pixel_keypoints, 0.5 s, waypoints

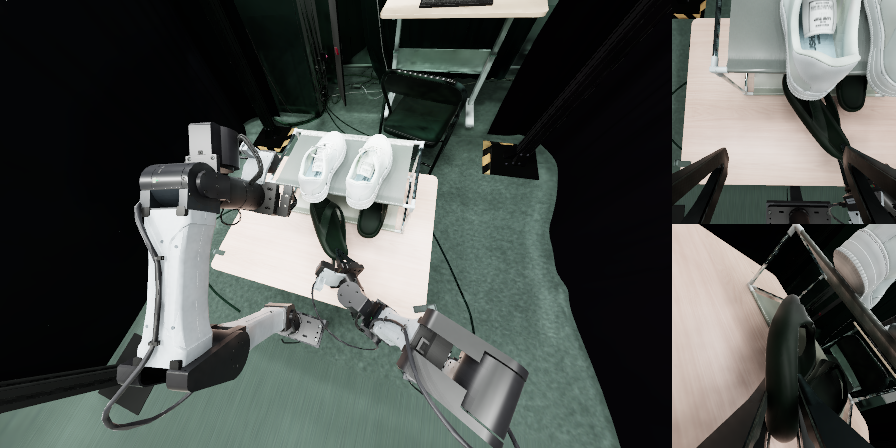R 3 98 646, -34 -69 64, 49 -71 -50, 21. L -152 -63 506, 23 -5 97, 96 17 -22, 98. Camera 717, -13 -44 -89

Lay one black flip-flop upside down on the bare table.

R520606445492561418497554447 L407456500462468498418458501
